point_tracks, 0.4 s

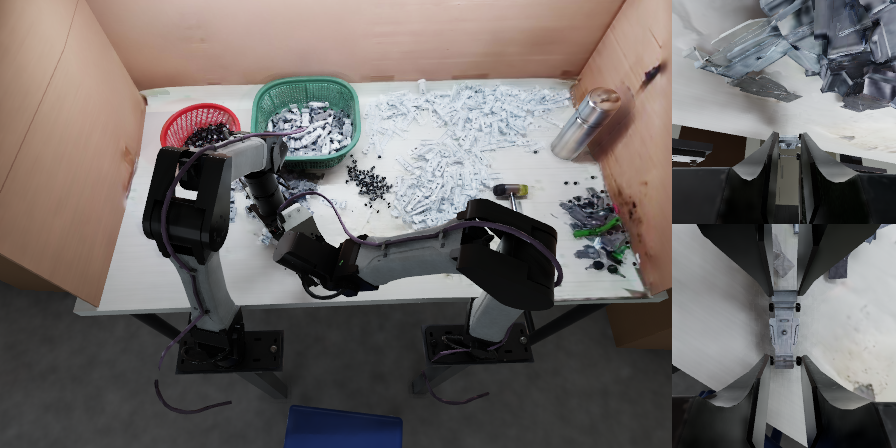R -59 85 877, -38 -16 91, 81 -52 25, 24. L -98 41 912, 18 66 73, 81 -52 27, 18. Camera 858, -2 -47 -88
0: (328.8, 279.9, 0.767)
1: (299.8, 269.8, 0.872)
2: (317.0, 258.5, 0.882)
10: (276.0, 205.1, 0.825)
11: (298.8, 238.2, 0.918)
12: (284.3, 247.4, 0.907)

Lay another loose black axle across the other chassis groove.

0: (327.8, 278.9, 0.772)
1: (302.2, 267.8, 0.879)
2: (315.2, 259.3, 0.887)
10: (276.0, 205.1, 0.825)
11: (296.0, 240.0, 0.916)
12: (287.2, 245.6, 0.909)
